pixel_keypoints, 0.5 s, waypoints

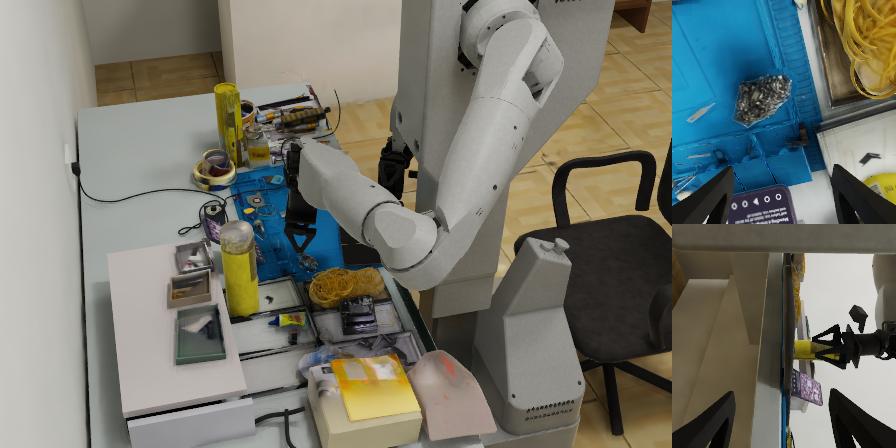R 128 -77 2234, -20 60 -77, 0 -79 -61, 59. L -79 35 1939, -7 79 60, -4 60 -80, 60. Camera 1299, 0 -79 -61

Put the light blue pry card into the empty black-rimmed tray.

R557416500 L455402564453479565458452560
